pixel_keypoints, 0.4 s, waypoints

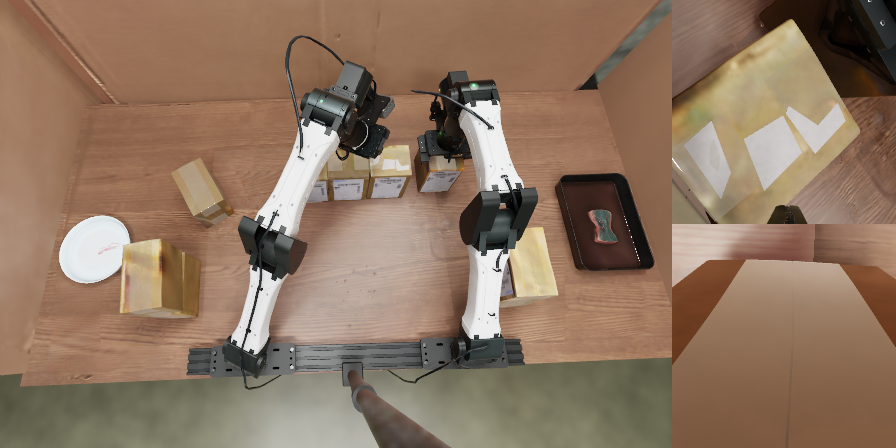R 265 -167 896, 1 32 95, 100 -7 1, 79. L 97 -169 784, 56 12 82, 74 37 -56, 0. Camera 908, -1 -32 -95

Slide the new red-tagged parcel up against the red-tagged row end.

R615367512585408511618405510 L515362500546391500539388500
